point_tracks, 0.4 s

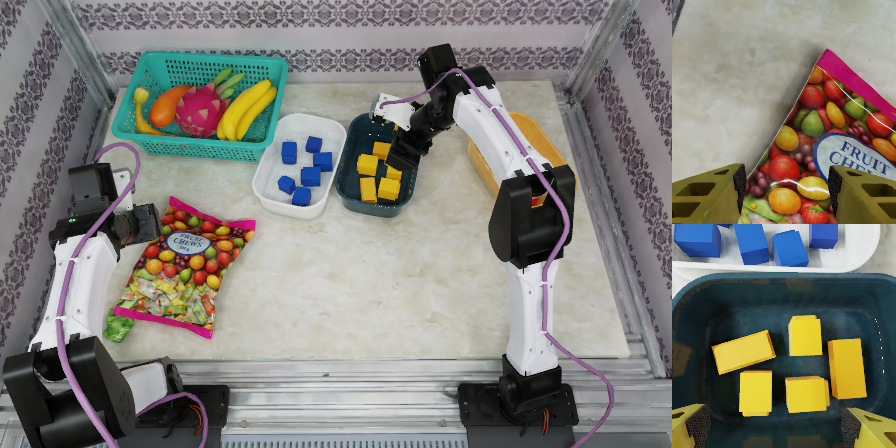R 116 -154 1013, -46 27 85, 27 -87 42, 65. L -368 0 940, -12 -6 99, 97 -22 11, 43. Camera 953, -1 -49 -87
0: (432.3, 119.4, 0.911)
1: (389.8, 163.6, 0.995)
2: (399.3, 129.1, 1.030)
10: (115.8, 228.6, 0.821)
11: (153.1, 220.4, 0.943)
12: (118.2, 227.9, 0.937)

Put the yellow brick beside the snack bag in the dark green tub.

0: (435.4, 120.7, 0.909)
1: (393.9, 166.4, 0.993)
2: (402.7, 131.2, 1.029)
10: (115.8, 228.5, 0.821)
11: (153.2, 220.4, 0.943)
12: (118.2, 227.9, 0.937)
